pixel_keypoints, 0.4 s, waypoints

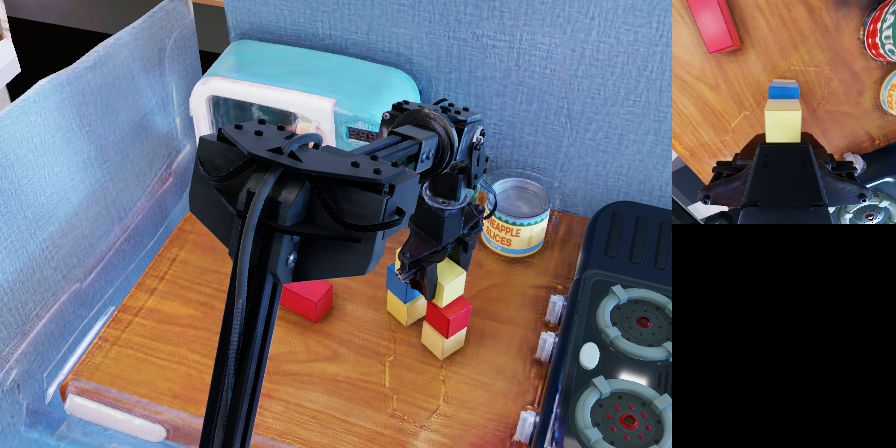R 92 45 810, -1 73 68, 76 -44 48, 28. Camera 672, 0 -72 -69

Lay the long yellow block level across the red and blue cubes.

R613423500573603493628548506
